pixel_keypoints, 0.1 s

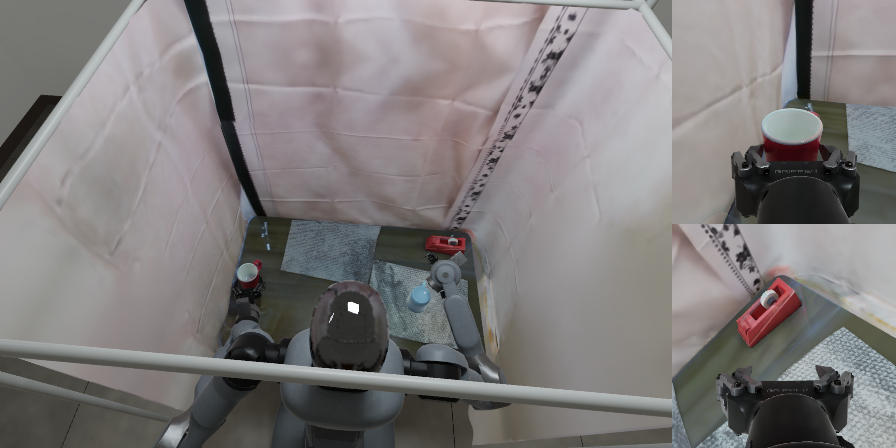R 405 167 1471, 20 3 98, 62 77 -15, 91. L -339 206 1451, -17 -53 83, 98 -14 11, 79. Camera 1431, 2 -53 -85

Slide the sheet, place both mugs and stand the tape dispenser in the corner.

R607554511597538511612570509 L420603503430570501415572505
